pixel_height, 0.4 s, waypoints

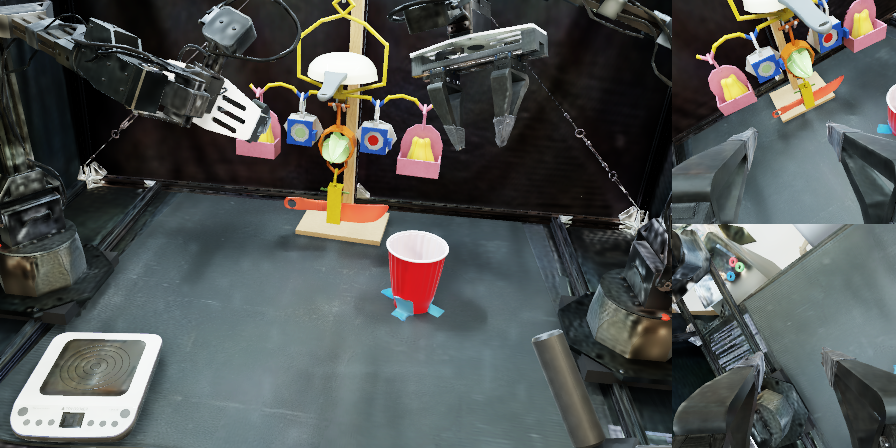R 170 244 663, 3 85 -52, -75 37 55, 43. L -112 285 841, 40 37 84, 83 25 -50, 52. Camera 618, 2 47 88, 100 -4 0

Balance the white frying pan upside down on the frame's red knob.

R480140373500500500501 L239117331496504505501
